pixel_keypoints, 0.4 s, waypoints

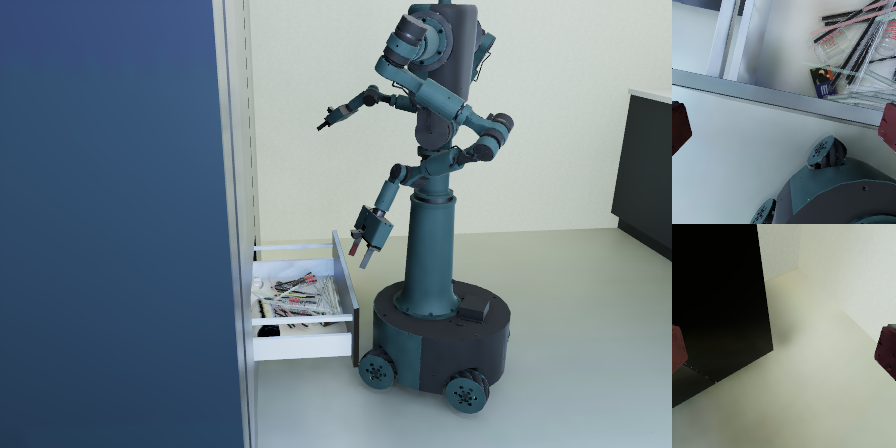R -48 -430 2591, -72 43 55, 45 -31 84, 86. L 66 100 1752, -40 89 20, -31 -34 89, 86. Base. Camera 943, 0 -94 -34

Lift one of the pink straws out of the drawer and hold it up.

R509332500 L539496500 B519501490
